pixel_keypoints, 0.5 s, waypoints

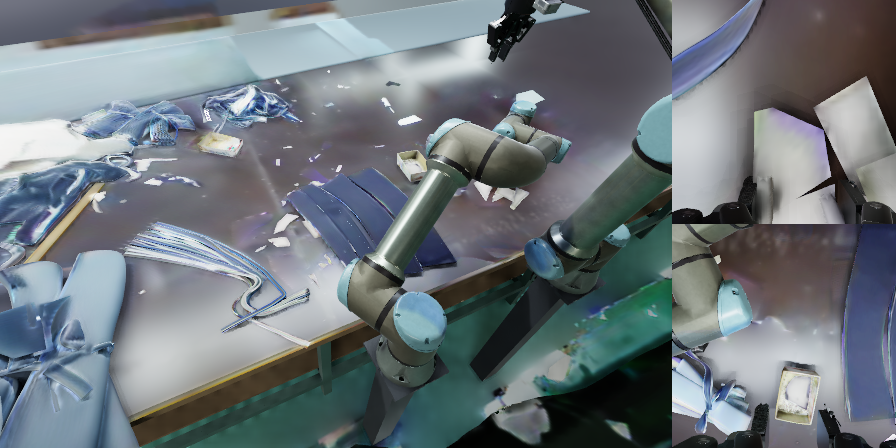R 438 -458 914, -6 58 81, -90 32 -29, 32. L 624 -175 1353, 0 68 73, 50 64 -59, 51. Camera 888, 0 -68 -74

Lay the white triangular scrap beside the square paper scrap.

R683176500669246501652251499 L666392489664438487648422493
